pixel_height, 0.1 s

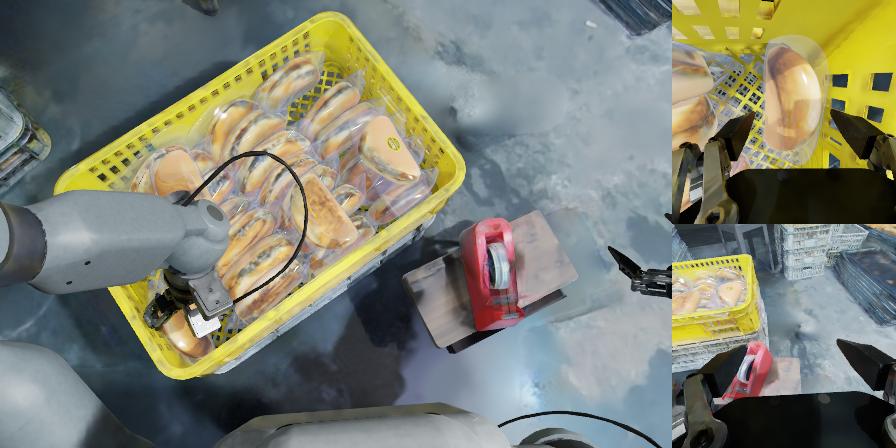R 443 801 192, -38 58 72, 88 -2 47, 101. L -267 990 82, -26 92 -28, -79 -37 -49, 87. Camera 1334, 0 97 24, 100 0 0

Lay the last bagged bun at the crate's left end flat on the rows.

L185319324500500500501
